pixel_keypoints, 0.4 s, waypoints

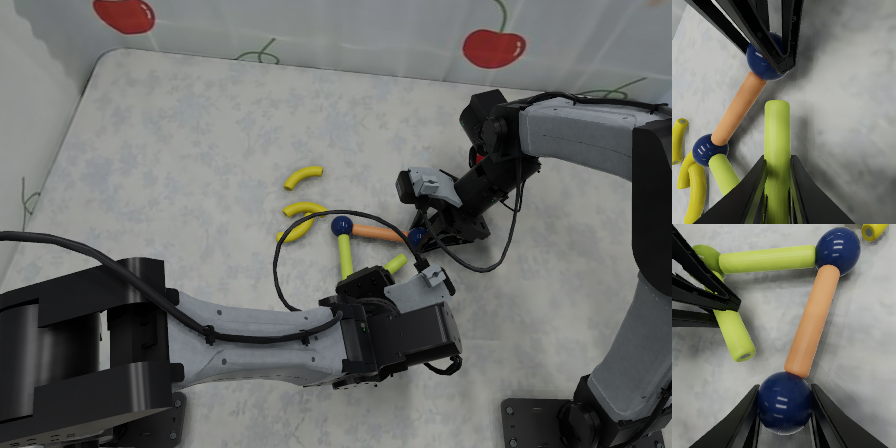R 128 19 713, -59 58 56, -15 -76 63, 34. L 65 77 686, 17 -38 91, 51 82 25, 16. Camera 696, -1 -40 -92

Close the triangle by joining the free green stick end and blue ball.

R644443490586526511583509480 L537648504549585500542568506
